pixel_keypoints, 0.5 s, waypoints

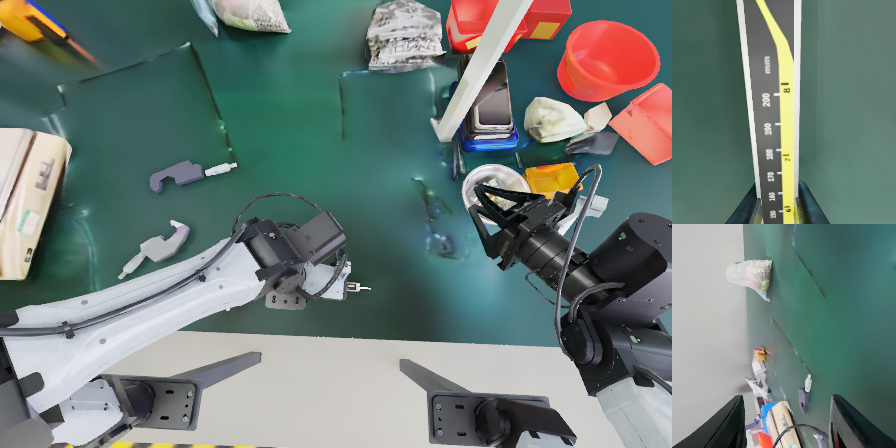R 216 -33 449, -48 -65 58, 15 60 79, 42. L -81 116 588, -1 32 95, -5 95 -32, 16. Camera 624, -2 -31 -95

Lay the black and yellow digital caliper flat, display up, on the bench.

R717554501650443496640488504 L450576521458598521460583513
